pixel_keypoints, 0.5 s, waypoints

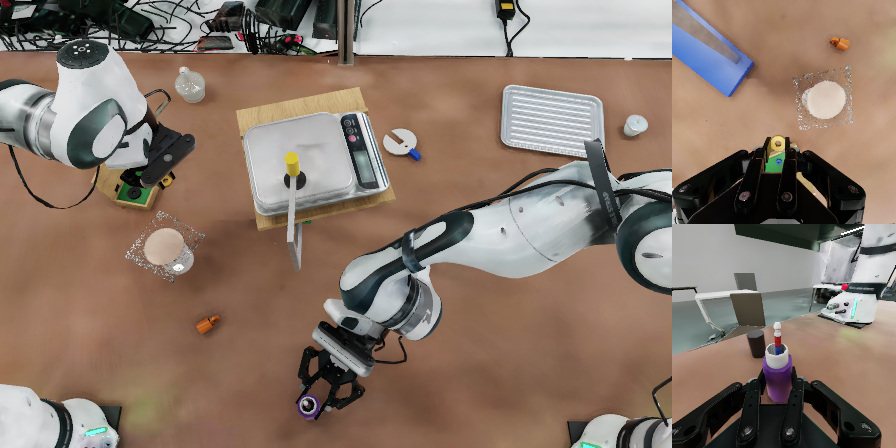R -49 349 914, -55 83 6, -79 -55 27, 41. L -355 -93 984, 0 42 91, -60 73 -34, 26. Camera 1023, -1 -42 -91

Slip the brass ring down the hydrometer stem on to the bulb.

R509695500479776506471765494 L315435439333485451341476441
